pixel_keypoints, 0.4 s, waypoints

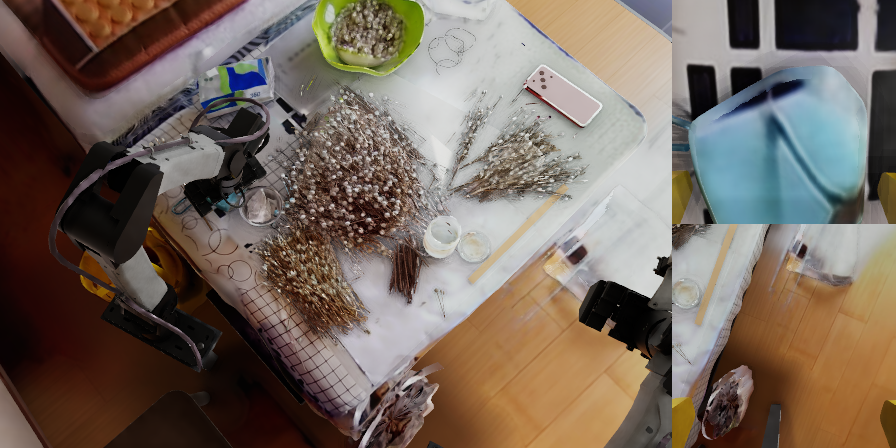R 397 127 787, 19 -3 98, 89 42 -16, 94. L -218 -72 1177, -19 14 97, 78 -58 24, 94. Camera 1088, 0 -37 -93

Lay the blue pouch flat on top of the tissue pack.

L390426503411425502366470503
